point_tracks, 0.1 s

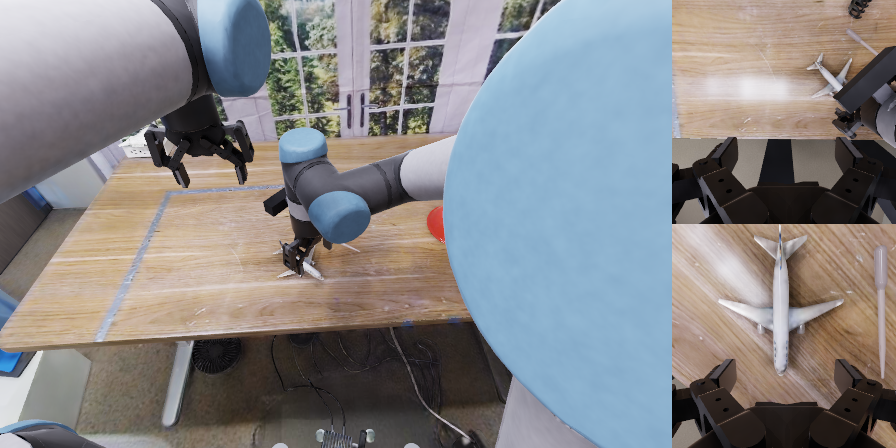R -49 76 700, 1 69 72, 64 -56 53, 85. L -202 -72 521, 1 69 72, 100 -6 5, 85. Camera 623, -1 -69 -72
0: (310.2, 220.3, 0.613)
1: (297.5, 273.3, 0.672)
2: (329.5, 244.2, 0.727)
10: (188.7, 111.4, 0.434)
11: (245.9, 178.5, 0.524)
12: (181.6, 182.2, 0.518)

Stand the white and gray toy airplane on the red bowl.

0: (307.2, 222.1, 0.612)
1: (294.5, 274.9, 0.671)
2: (327.0, 245.9, 0.726)
10: (188.8, 111.2, 0.434)
11: (245.9, 178.3, 0.524)
12: (181.6, 182.0, 0.518)
